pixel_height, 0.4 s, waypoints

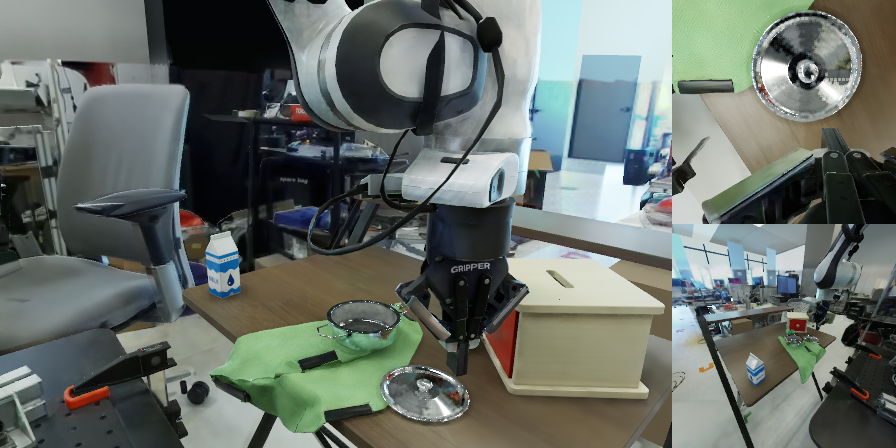R 119 241 386, -1 100 0, 97 1 24, 0. Camera 309, 0 26 97, 100 0 0

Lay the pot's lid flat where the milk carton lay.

R451358065500501501534
